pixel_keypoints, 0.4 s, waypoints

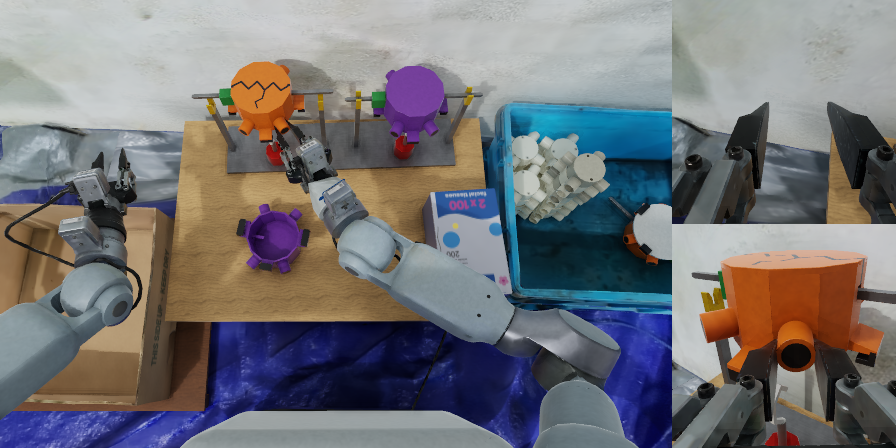R -102 -185 898, -52 -76 39, 85 -51 14, 23. L -418 -129 879, -19 -81 56, 98 -20 4, 38. Camera 1184, -2 -28 -96

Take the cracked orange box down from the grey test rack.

R477417478441351479450343475 L273472500291392500264402500
